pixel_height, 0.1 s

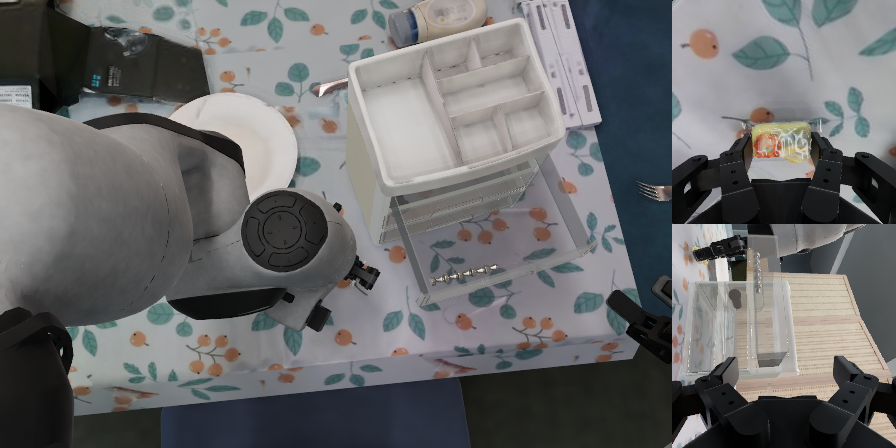R 327 691 171, -76 -14 64, 11 -99 -9, 85. L -1 827 251, 13 97 22, -86 0 50, 50. Camera 858, 0 94 34, 100 0 0

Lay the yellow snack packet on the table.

R637293167500500500500 L339258023501501500499
